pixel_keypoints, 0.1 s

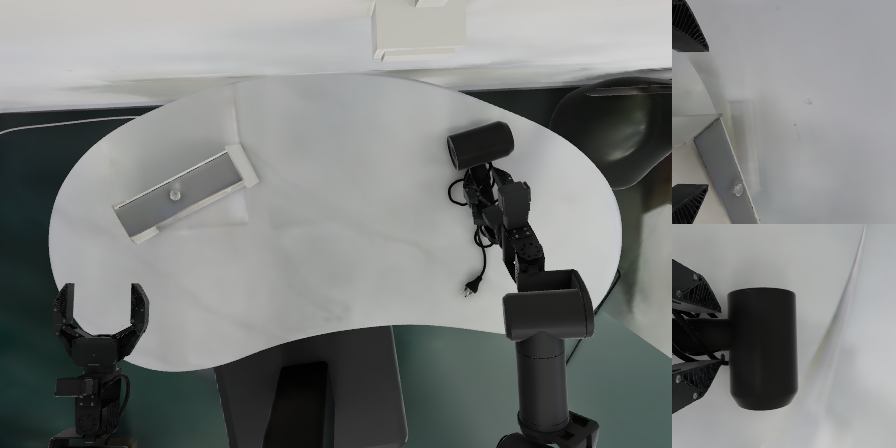R 294 -93 1117, -14 -67 73, 97 -25 -5, 44. L -406 86 991, 0 -100 9, 100 1 3, 108. Camera 1166, -1 17 -99

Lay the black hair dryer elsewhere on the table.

R670493509624443510673424509
